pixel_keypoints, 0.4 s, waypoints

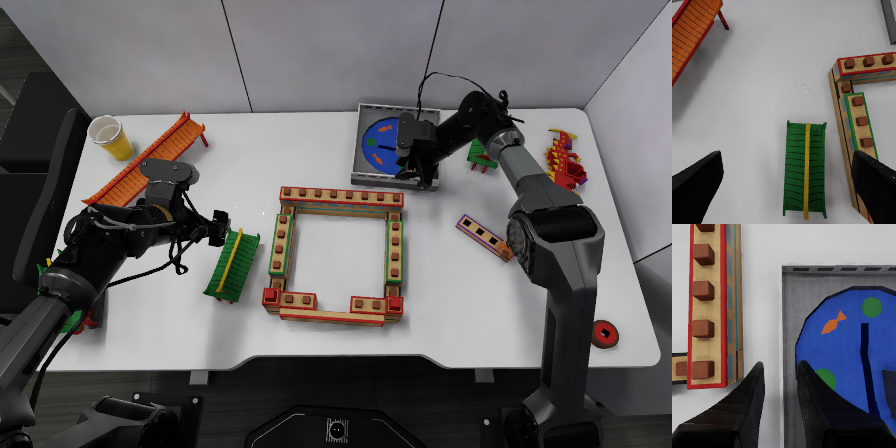R 137 -113 896, -48 32 82, 11 -90 42, 23. L -235 -7 732, 11 -6 99, 98 17 -10, 98. Camera 852, -2 -42 -91

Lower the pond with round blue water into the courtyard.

R593391535555441534556418530 L322496492394494493325477492
